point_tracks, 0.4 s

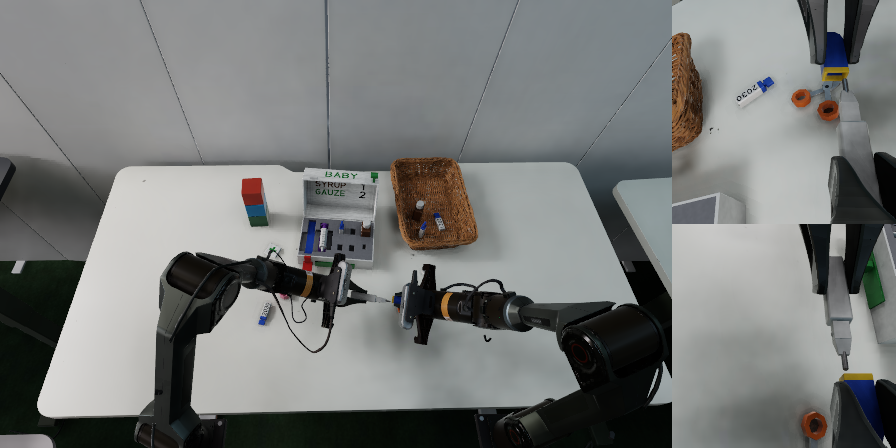R 145 171 923, -58 8 81, 17 -96 22, 16. L 56 165 946, 86 27 44, -19 96 -21, 16. Camera 963, 1 -55 -84
0: (443.8, 304.9, 0.826)
1: (399.9, 308.7, 0.919)
2: (402.1, 292.6, 0.927)
10: (314.4, 285.3, 0.893)
11: (359.1, 303.9, 0.942)
12: (361.9, 288.2, 0.950)

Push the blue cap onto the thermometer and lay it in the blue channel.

0: (444.9, 305.5, 0.826)
1: (401.8, 305.7, 0.922)
2: (403.1, 296.8, 0.926)
10: (315.2, 284.5, 0.893)
11: (360.5, 299.5, 0.944)
12: (362.1, 290.3, 0.949)
